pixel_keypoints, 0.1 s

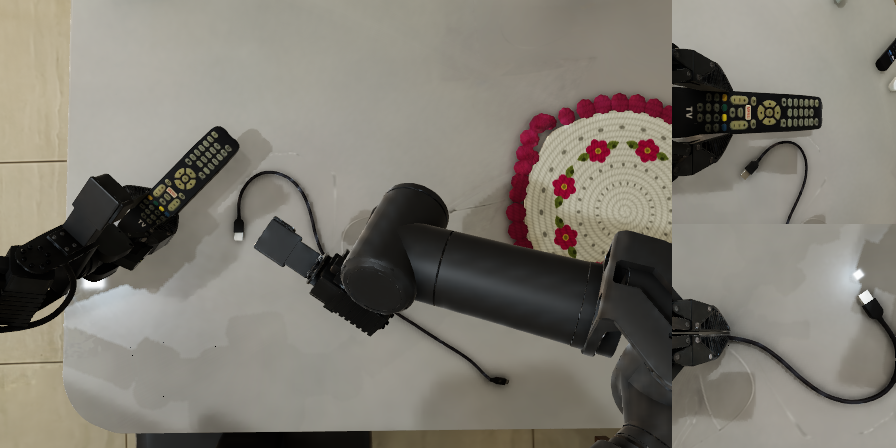R 13 78 881, -4 4 100, 56 -83 5, 4. L -254 -22 818, 33 -35 87, 73 69 0, 48. Camera 902, 4 -4 -100

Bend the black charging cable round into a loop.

R513584503505584502512569502 L265525500329486500317469500
